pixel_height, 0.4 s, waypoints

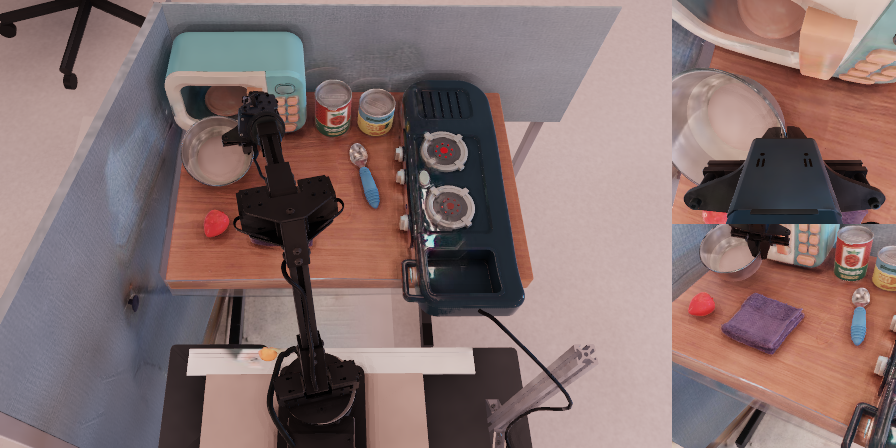R -124 814 602, -21 94 29, 95 12 29, 5. Camera 891, 2 87 49, 100 -2 0

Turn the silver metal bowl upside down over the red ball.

R246144090531482494495
